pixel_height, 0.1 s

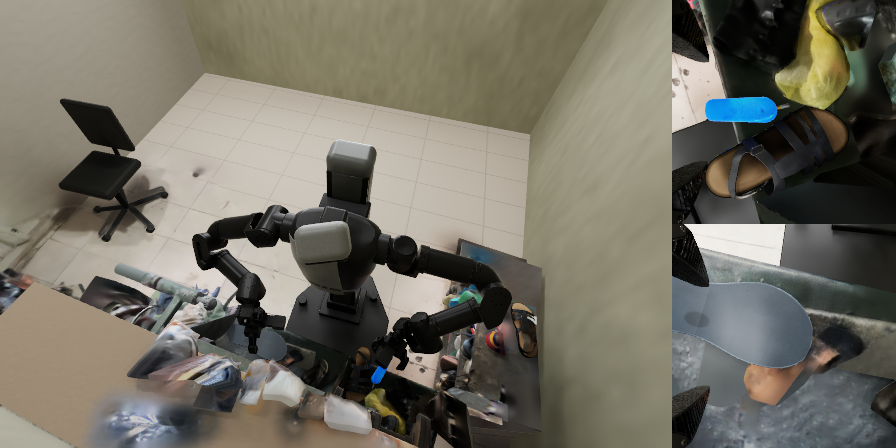R -320 1417 431, -3 100 -9, -10 -9 -99, 92. L 201 1426 348, -15 97 -19, -80 0 61, 92. Camera 1533, 0 81 59, 100 0 0

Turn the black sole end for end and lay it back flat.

R258339108501505502500 L386361107500500500500
